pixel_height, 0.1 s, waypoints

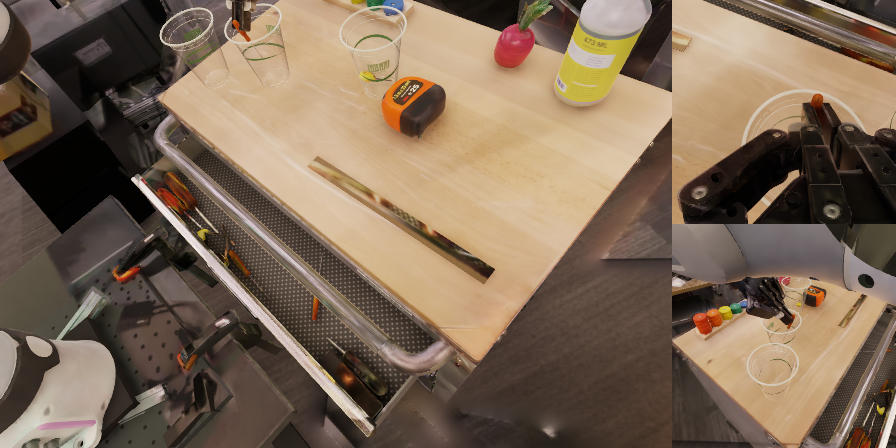R -212 329 543, -24 73 -64, -94 -1 35, 8. Camera 451, -18 86 47, 98 20 0

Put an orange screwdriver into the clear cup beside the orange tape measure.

R250028106502498499493
